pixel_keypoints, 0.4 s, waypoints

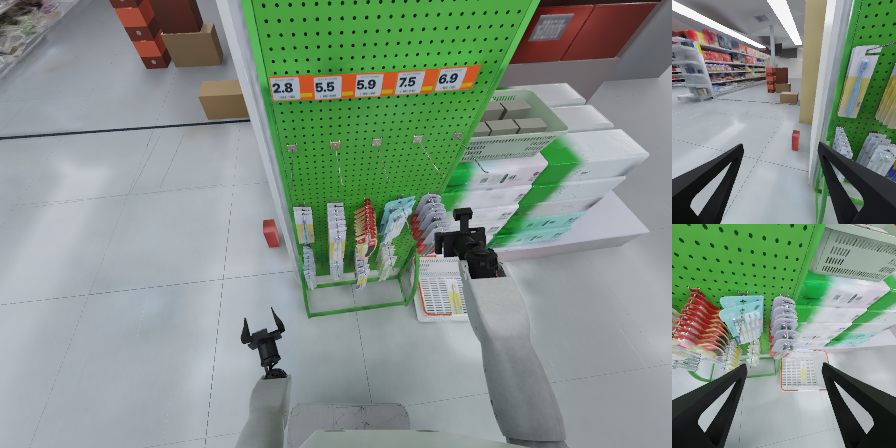R 356 30 832, 9 -32 94, 99 -11 -13, 89. L -261 313 932, -38 -77 52, 92 -30 24, 89. Base. Camera 1646, 0 -56 -83

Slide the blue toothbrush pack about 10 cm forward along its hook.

R630539500600517499634512501 L433689500439628500408646500 B520504477
